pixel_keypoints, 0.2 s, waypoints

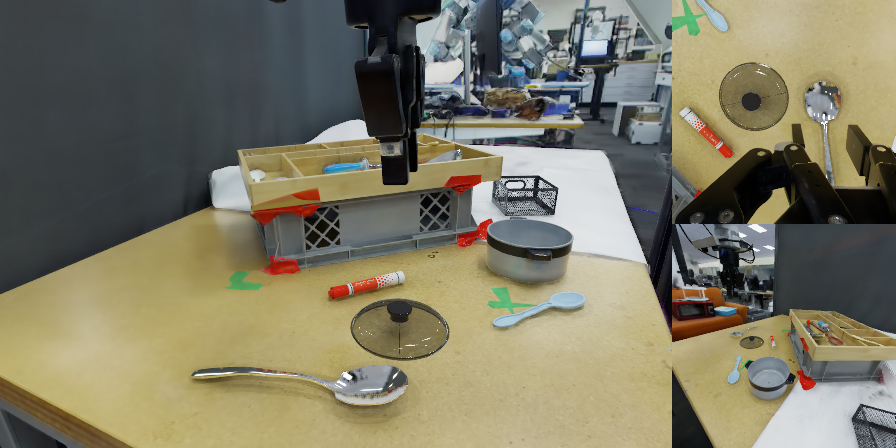R 58 -51 366, 11 94 34, -34 35 -87, 38. Camera 312, -4 -94 -35

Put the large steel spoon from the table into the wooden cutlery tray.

R494329566510509565494549557
